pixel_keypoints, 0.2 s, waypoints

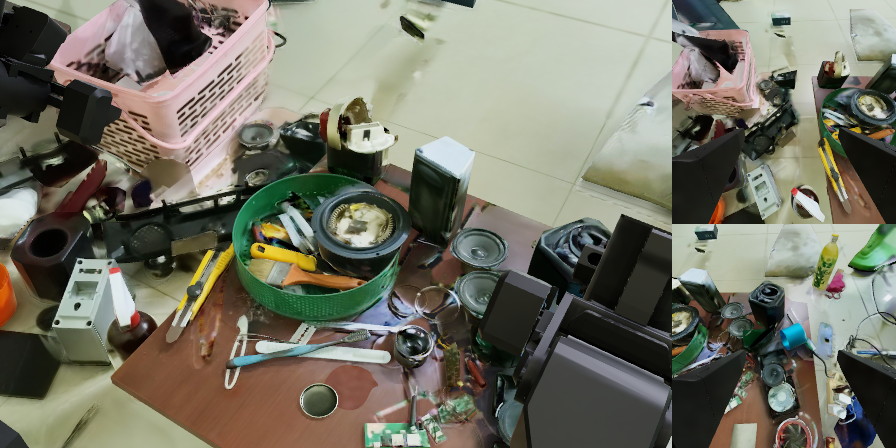R 234 100 591, 40 0 92, 85 38 -37, 85. L -301 -147 817, 39 -4 92, 86 37 -35, 86. Camera 769, 0 -70 -72

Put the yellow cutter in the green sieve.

L201319536309374529247342533
